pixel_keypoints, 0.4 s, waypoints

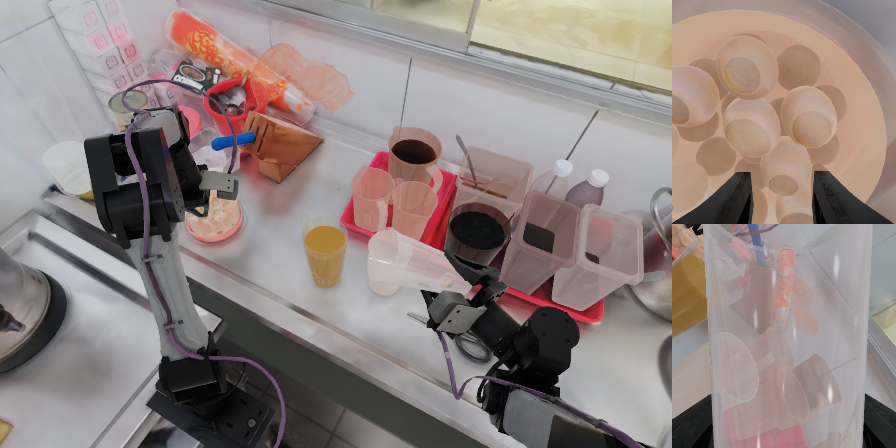R 165 79 646, -59 -63 50, 44 -77 -46, 68. L -302 -35 913, 6 60 80, 11 79 -60, 29. Camera 767, 0 -61 -79

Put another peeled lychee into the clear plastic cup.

R660658500588600498616545501 L350427511368496506370469511
